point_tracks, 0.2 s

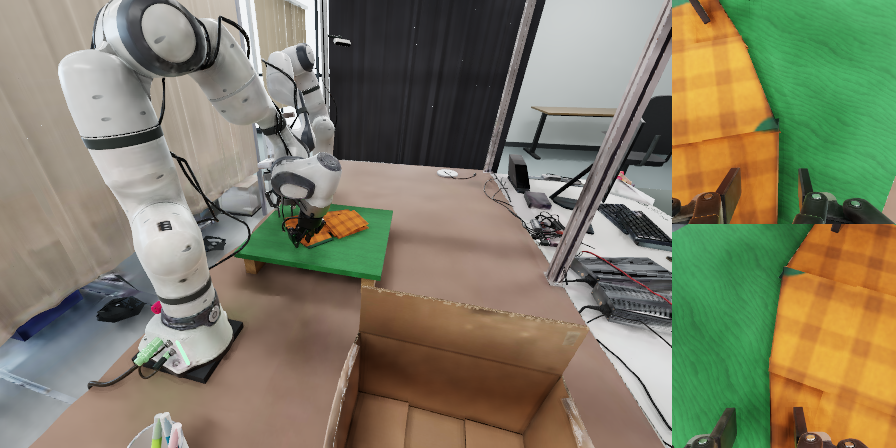R -117 61 983, -28 63 73, 76 -32 57, 44. L -195 -38 1106, 6 98 20, -98 10 -16, 44. Camera 649, 0 -87 -49
0: (309.6, 219.3, 0.896)
1: (294.3, 245.0, 0.965)
2: (309.7, 238.4, 1.001)
10: (282.5, 182.8, 1.082)
11: (277.1, 214.8, 1.101)
12: (294.0, 213.3, 1.111)

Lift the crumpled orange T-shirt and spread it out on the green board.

0: (309.6, 218.7, 0.895)
1: (294.7, 244.3, 0.964)
2: (309.2, 238.2, 0.999)
